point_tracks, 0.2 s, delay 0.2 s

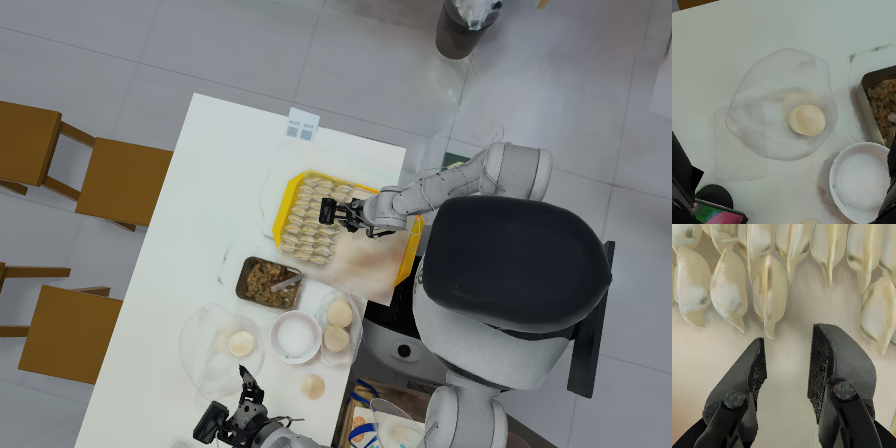R 19 -21 1322, -51 7 86, 13 -98 15, 26. L -242 364 966, -71 -34 61, 51 -85 13, 120. Camera 1365, 1 -16 -99
0: (365.5, 213.1, 1.219)
1: (341.5, 224.5, 1.318)
2: (343.6, 209.1, 1.325)
10: (257.2, 428.2, 0.893)
11: (241.0, 364.7, 0.975)
12: (205.3, 423.3, 0.957)

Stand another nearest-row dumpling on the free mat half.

0: (359.2, 215.9, 1.218)
1: (335.8, 227.6, 1.318)
2: (337.6, 211.9, 1.325)
